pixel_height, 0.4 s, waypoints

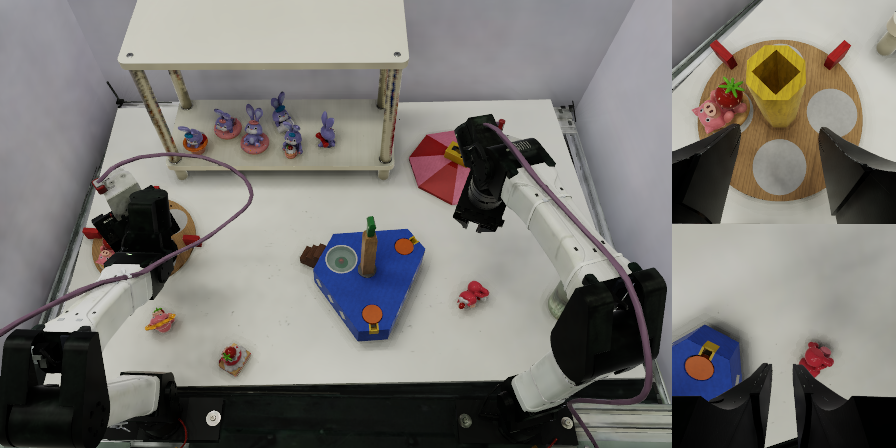R 243 784 490, 18 91 37, 91 -1 -42, 16. L -388 834 512, -58 44 69, 77 0 64, 65. Camera 942, -1 85 53, 100 1 0

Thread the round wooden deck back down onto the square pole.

R474222158500500500499 L130217089502502500501
